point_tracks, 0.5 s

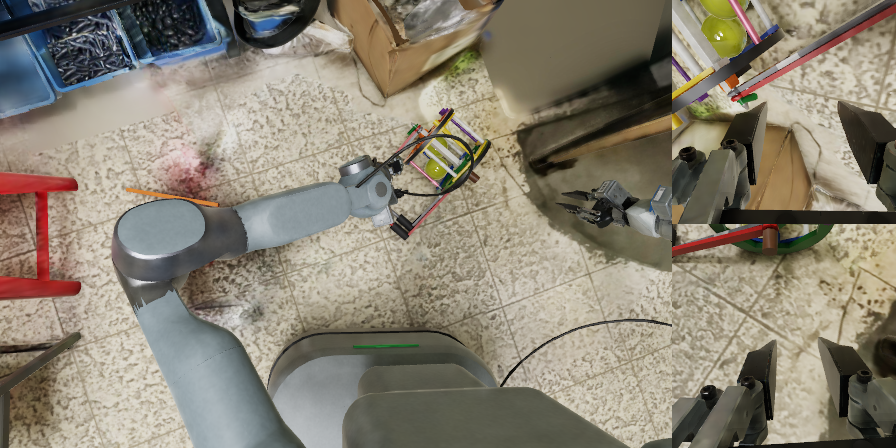R 552 -59 907, -45 -24 86, 59 -81 8, 29. L 130 -155 943, 28 -33 90, -90 25 37, 46. Camera 1105, 9 -5 -100
0: (617.0, 210.1, 0.804)
1: (557.6, 207.7, 0.905)
2: (568.4, 191.7, 0.909)
10: (379.4, 172.5, 0.835)
11: (375.4, 166.7, 0.955)
12: (400.1, 158.7, 0.931)

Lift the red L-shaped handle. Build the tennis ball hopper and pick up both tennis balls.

0: (553.8, 222.7, 0.820)
1: (505.0, 206.1, 0.916)
2: (520.6, 196.2, 0.921)
10: (322.6, 184.5, 0.848)
11: (322.9, 168.6, 0.960)
12: (347.1, 174.9, 0.952)
